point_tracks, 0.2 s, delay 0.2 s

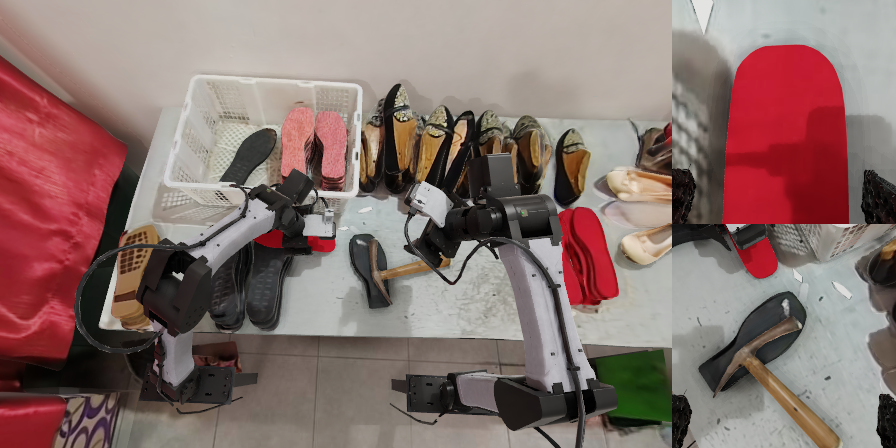R 167 11 706, -46 10 88, 49 -80 35, 94. L -71 37 934, 31 35 88, -2 93 -37, 82. Camera 916, 1 -38 -92
0: (467.2, 224.0, 0.601)
1: (407.6, 253.4, 0.687)
2: (431.1, 207.4, 0.726)
10: (289.6, 221.9, 0.828)
11: (308.1, 256.9, 0.915)
12: (309.8, 220.3, 0.952)

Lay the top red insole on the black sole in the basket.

0: (467.2, 223.9, 0.601)
1: (407.6, 253.4, 0.687)
2: (431.1, 207.2, 0.726)
10: (287.3, 221.6, 0.835)
11: (306.4, 259.8, 0.912)
12: (311.9, 223.7, 0.956)
